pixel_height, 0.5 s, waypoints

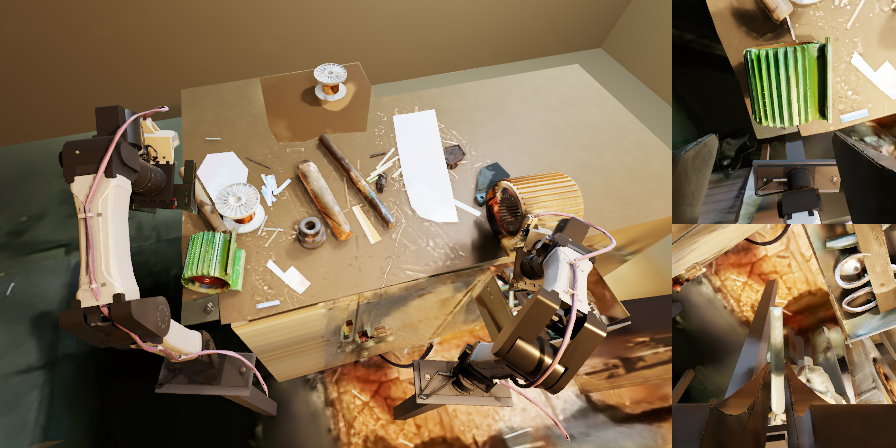R 452 830 346, 6 95 31, 97 3 -26, 9. L -354 609 437, 2 89 45, 100 -1 -3, 87. Camera 1064, 0 84 54, 100 0 0

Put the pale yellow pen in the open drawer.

R550292195501572506491 L174207455500500500500
